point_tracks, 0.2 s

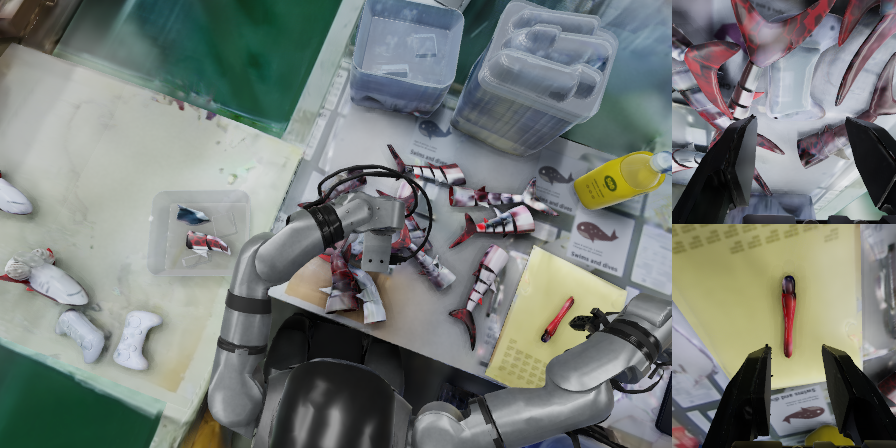R 444 192 727, -2 20 98, -76 -63 11, 34. L 69 -2 790, -3 7 100, -100 -6 -3, 59. Camera 858, 2 -20 -98
0: (632.0, 335.4, 0.610)
1: (595.0, 340.5, 0.724)
2: (570.1, 320.6, 0.730)
10: (380.0, 218.1, 0.670)
11: (351.1, 221.9, 0.789)
12: (391.4, 224.5, 0.791)

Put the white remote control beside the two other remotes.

0: (632.0, 335.4, 0.609)
1: (595.1, 340.6, 0.724)
2: (570.0, 320.5, 0.730)
10: (380.8, 214.8, 0.664)
11: (352.3, 217.4, 0.783)
12: (393.7, 219.8, 0.784)
